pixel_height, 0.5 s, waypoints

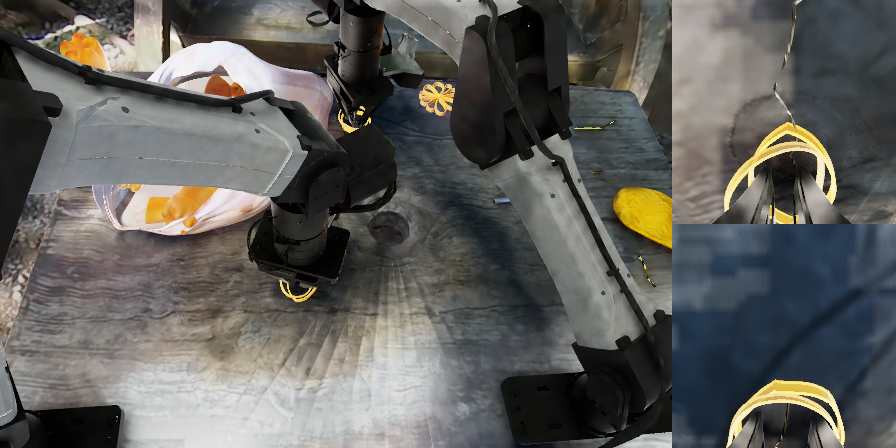R 50 552 529, 1 100 -3, 43 -3 -90, 23. L -26 552 252, -3 100 -1, 97 3 -25, 13. Camera 566, 3 86 51, 100 -4 0

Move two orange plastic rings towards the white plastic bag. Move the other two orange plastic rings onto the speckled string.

R359110023503501502502 L303274019500500498499
